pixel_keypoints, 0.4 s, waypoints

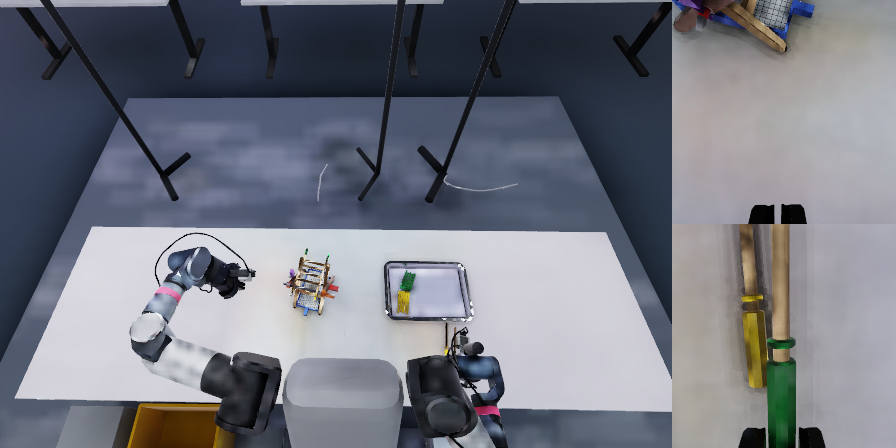R 427 515 1257, 5 37 93, 98 18 -12, 13. L -339 226 1255, 43 48 77, -1 85 -53, 0. Camera 1400, -1 -53 -85

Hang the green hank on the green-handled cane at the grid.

R634707446621706450627707451 L384575500
